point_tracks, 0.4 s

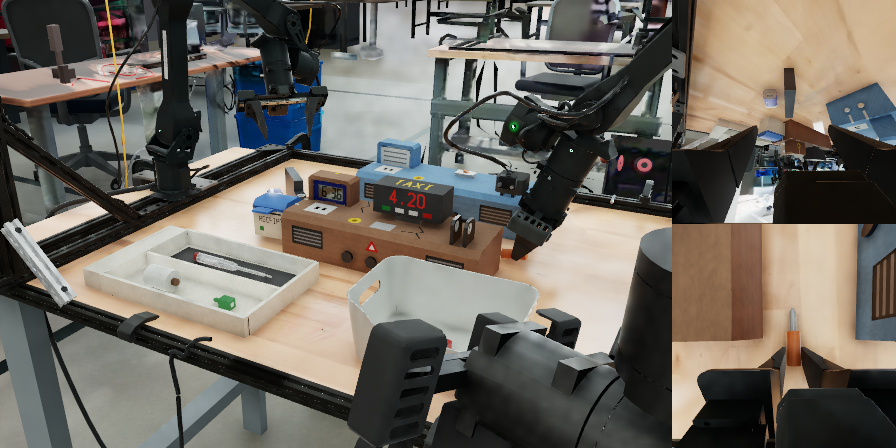R 282 41 957, -30 80 52, 50 -34 80, 15. L -95 -181 1228, 17 94 -28, 97 -11 23, 79. Camera 426, -1 -92 -38
0: (558.1, 185.6, 0.894)
1: (517.2, 255.2, 0.943)
2: (523.3, 246.6, 0.971)
10: (278.6, 78.3, 1.261)
11: (312.1, 130.2, 1.239)
12: (262.4, 133.9, 1.216)

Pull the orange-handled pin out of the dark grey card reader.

0: (557.5, 187.3, 0.895)
1: (515.2, 258.7, 0.937)
2: (524.0, 246.2, 0.978)
10: (278.7, 78.3, 1.261)
11: (312.2, 130.3, 1.239)
12: (262.2, 133.9, 1.216)
